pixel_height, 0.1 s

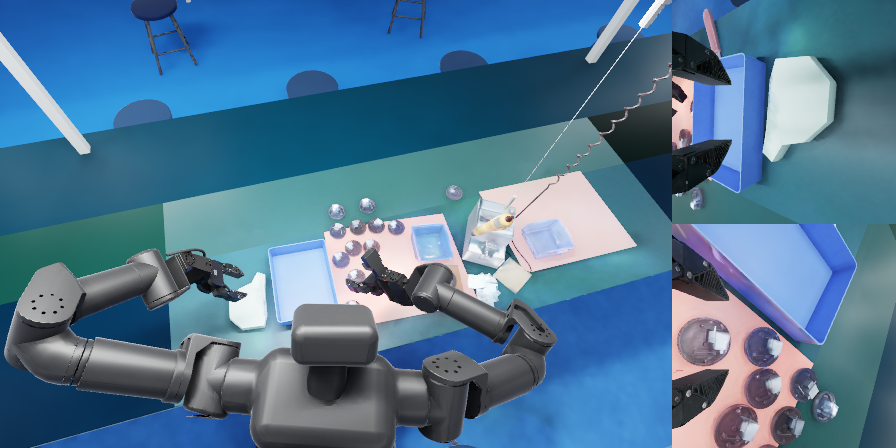R 95 1206 505, -48 73 48, 71 0 71, 74. L -263 1108 418, 48 86 13, -27 0 96, 61. Camera 1272, 2 87 50, 100 -2 0

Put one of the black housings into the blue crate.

R357272066500500500501 L242286164500500500499
